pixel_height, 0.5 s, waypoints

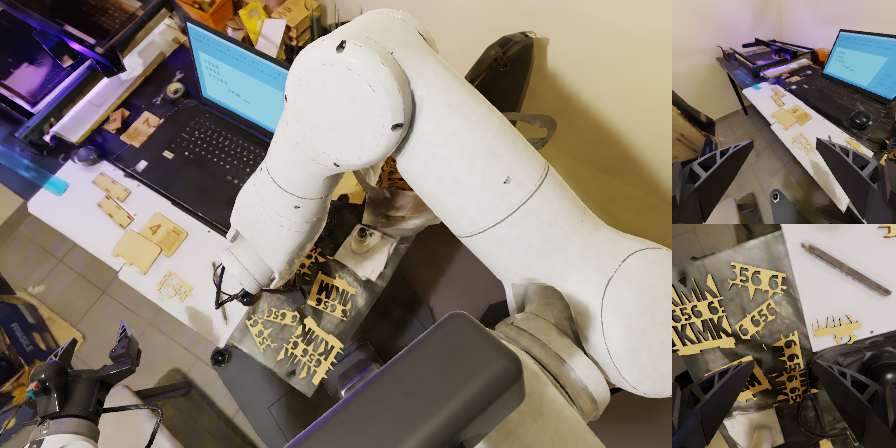R -105 789 139, 0 100 0, -68 0 74, 75. L -390 648 22, -26 59 76, 94 -1 33, 90. Camera 848, 0 95 32, 100 0 0

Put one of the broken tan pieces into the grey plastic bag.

R289284011500498500499
